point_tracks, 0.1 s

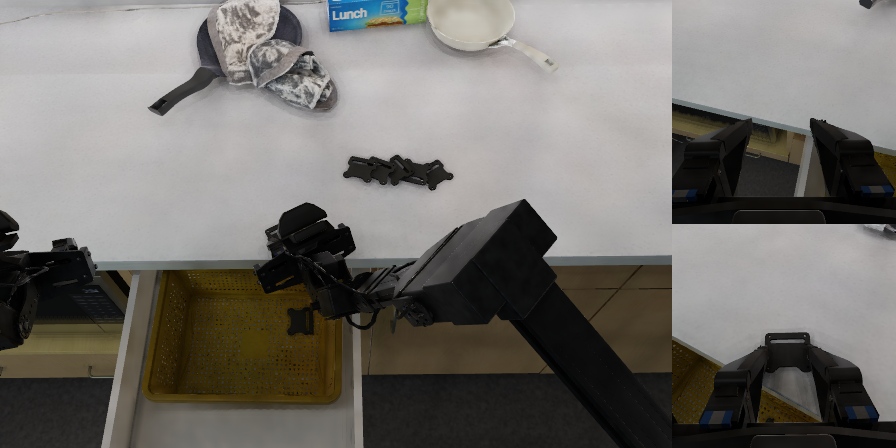R -80 18 953, -40 -39 83, 88 -42 22, 40. L -392 37 822, -18 -38 91, 97 -22 11, 58. Camera 845, -2 -50 -87
0: (313.2, 270.0, 0.854)
1: (268.6, 243.5, 0.947)
2: (302.3, 227.4, 0.960)
10: (23.7, 293.3, 0.713)
11: (77.9, 244.4, 0.826)
12: (19.4, 257.4, 0.818)

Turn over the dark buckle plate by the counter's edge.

0: (315.7, 265.2, 0.846)
1: (273.3, 238.6, 0.941)
2: (303.2, 224.6, 0.952)
10: (23.7, 293.3, 0.713)
11: (78.2, 244.5, 0.826)
12: (19.2, 257.6, 0.818)
